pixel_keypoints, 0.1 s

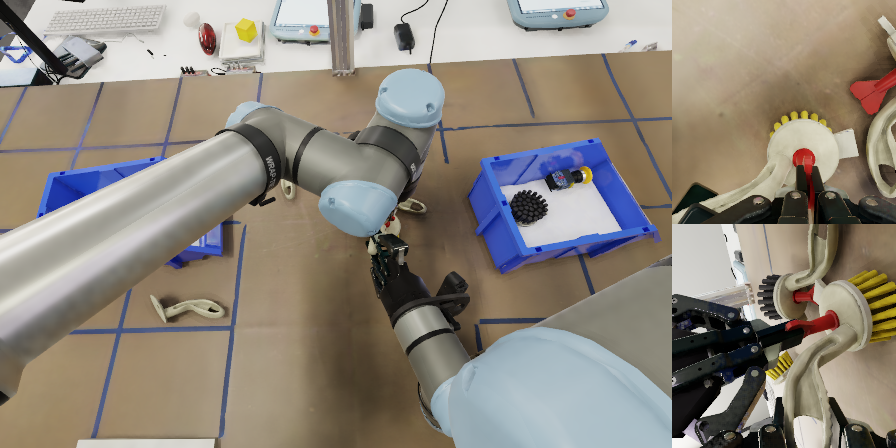R 71 29 613, -29 -66 69, -10 74 67, 30. L 102 -19 653, 6 41 91, 58 -76 30, 5. Camera 687, -6 -41 -91

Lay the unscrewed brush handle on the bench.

R565600505539519522537530489 L557439496550480497551493497
